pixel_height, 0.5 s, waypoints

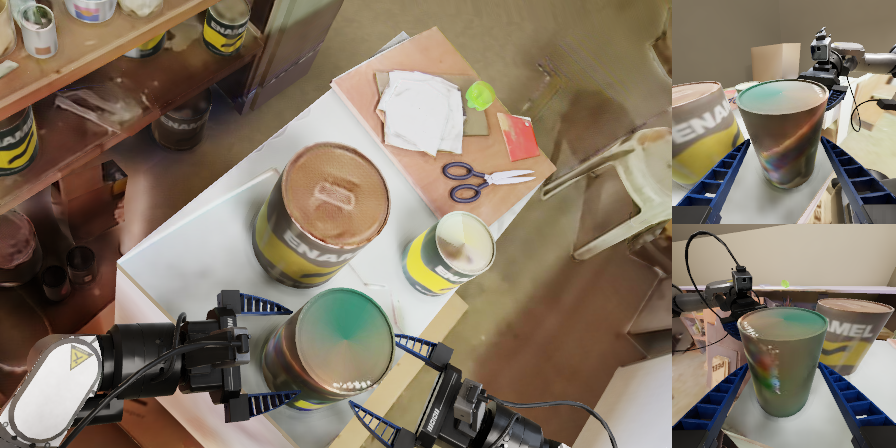R 325 816 134, -87 17 46, 47 0 88, 102. L 199 815 155, 97 18 14, 14 1 -99, 102. Camera 938, 29 88 38, 95 -31 0

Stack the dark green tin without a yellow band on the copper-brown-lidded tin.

R369371124 L290352124500500499500
